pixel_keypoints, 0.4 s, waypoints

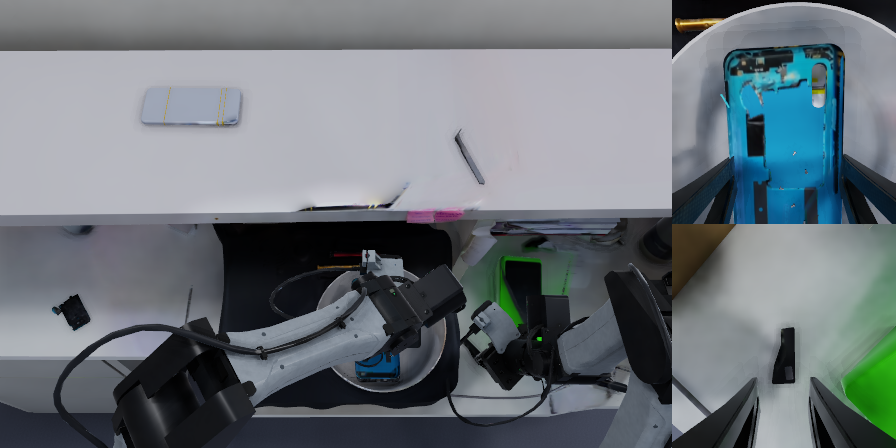R 278 239 979, -30 17 94, 75 -56 35, 36. L 63 153 831, -2 14 99, 100 1 2, 70. Camera 856, 3 -49 -87

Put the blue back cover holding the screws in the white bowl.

R692698500639709499661677501 L552660543558654536527654537
